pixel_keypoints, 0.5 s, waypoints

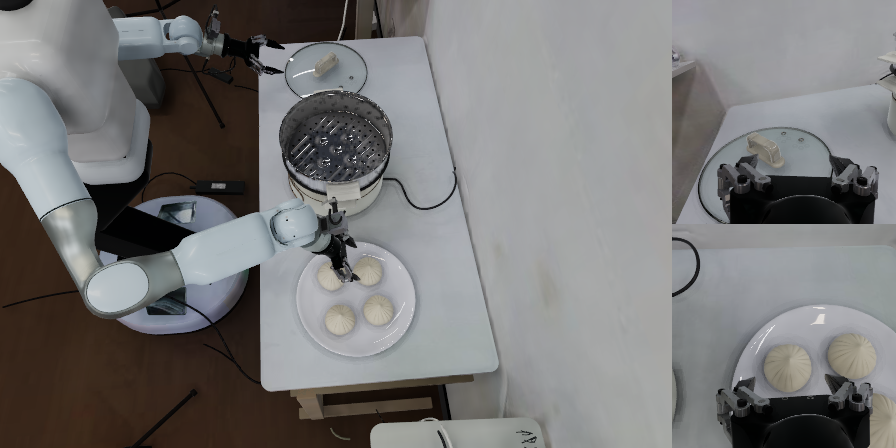R 55 101 1182, 50 36 79, 8 89 -45, 90. L -168 -518 1451, 93 12 36, -1 95 -31, 90. Camera 1184, 0 -45 -89

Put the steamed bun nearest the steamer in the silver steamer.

R509549543528540538532597540
